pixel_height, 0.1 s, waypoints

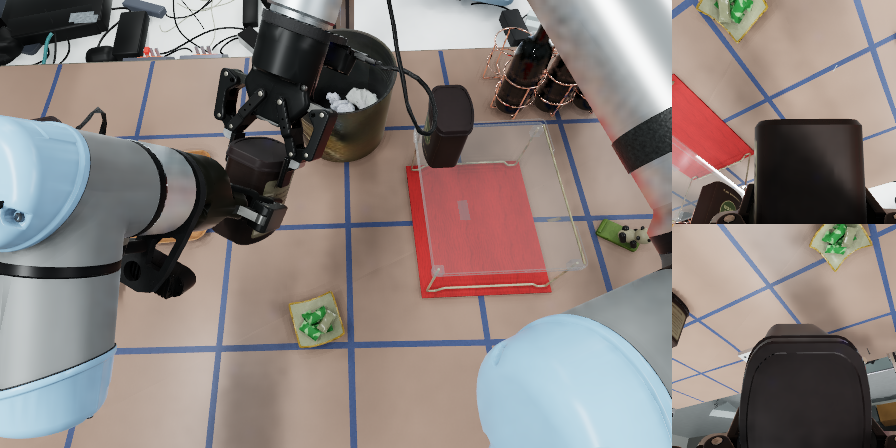R -110 440 278, -35 71 -62, 87 0 -49, 71. L -121 469 259, 24 86 44, -87 0 49, 65. Camera 804, -3 91 42, 100 4 0

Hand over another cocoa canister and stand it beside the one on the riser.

R258169365500499500460 L253196335499501500522
